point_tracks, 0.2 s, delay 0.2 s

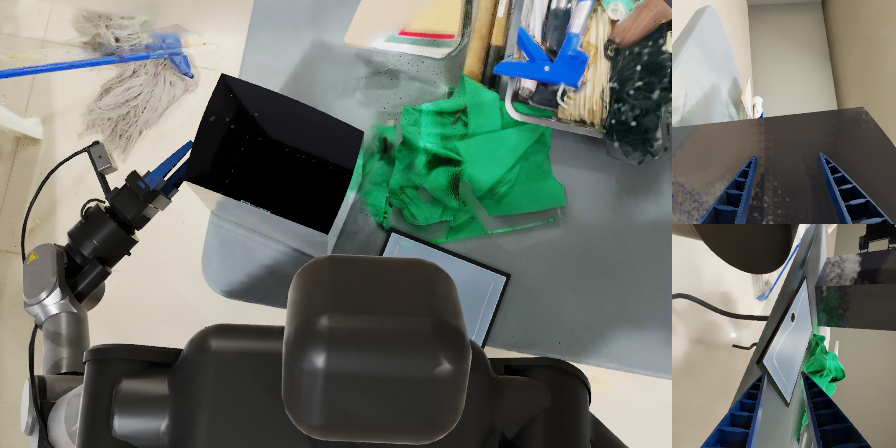R 256 251 1377, -57 -62 54, -26 -48 -84, 34. L -227 -112 1312, 69 -72 6, -3 -11 -99, 59. Camera 1446, 0 -17 -98
0: (542.4, 431.6, 1.312)
1: (492.9, 381.8, 1.399)
2: (489.5, 370.9, 1.354)
10: (137.7, 208.0, 1.305)
11: (186.4, 147.7, 1.273)
12: (196.4, 157.7, 1.352)

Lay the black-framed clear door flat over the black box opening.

0: (539.0, 429.8, 1.333)
1: (491.1, 380.8, 1.421)
2: (487.5, 369.9, 1.376)
10: (137.7, 208.0, 1.305)
11: (186.3, 147.7, 1.273)
12: (196.4, 157.8, 1.353)
